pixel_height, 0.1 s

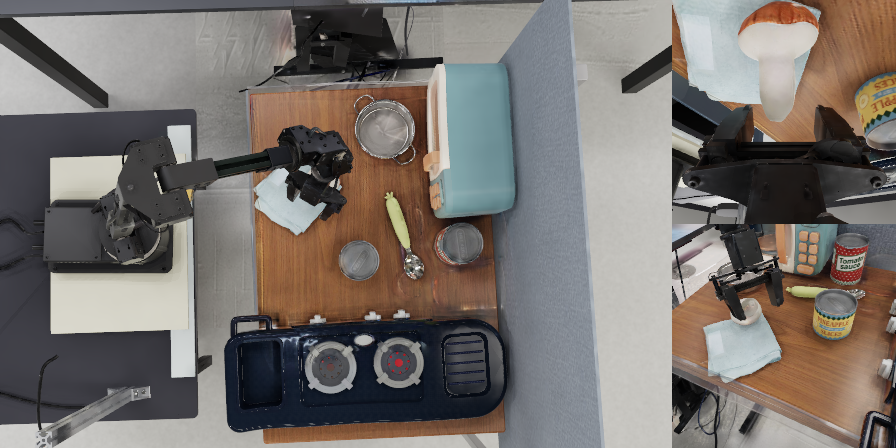R -44 1121 120, -24 88 -40, 86 0 -51, 50. Camera 1194, 0 100 7, 100 0 0

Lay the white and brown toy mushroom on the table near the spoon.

R315193064486498508501
